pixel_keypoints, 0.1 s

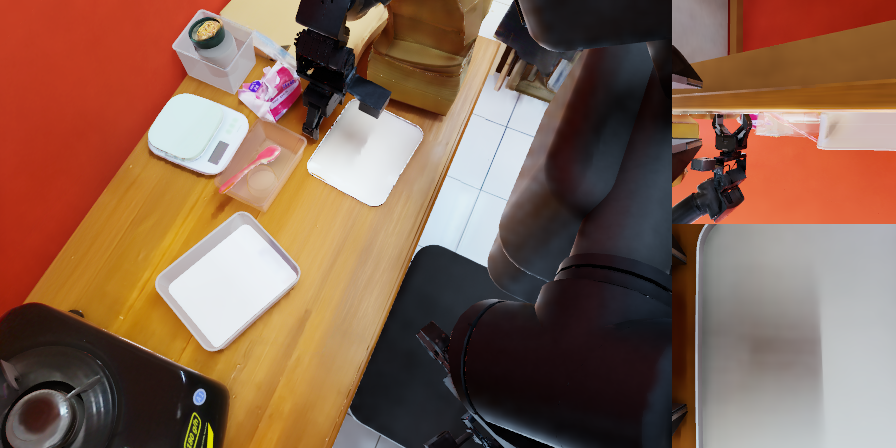R -23 -220 1019, -2 36 93, -51 80 -32, 95. L 163 192 842, -62 -73 30, 0 -38 -93, 38. Camera 856, 0 -38 -93

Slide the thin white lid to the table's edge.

R490295505503321503477376505 L640747500595658497589667503
